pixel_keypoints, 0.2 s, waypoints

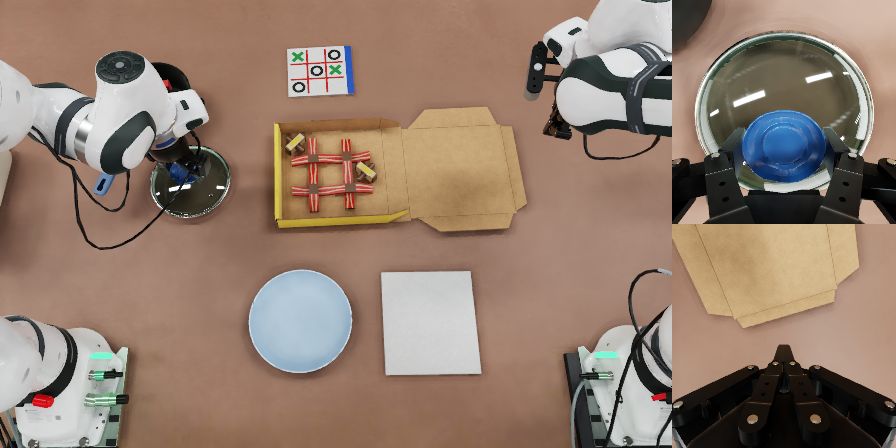R 403 -177 981, 3 35 94, 24 -91 33, 0. L -313 -106 1088, 0 35 94, 95 28 -11, 63. Camera 1032, -1 -36 -93

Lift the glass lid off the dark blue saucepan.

R739304500 L338382516364428516346420512
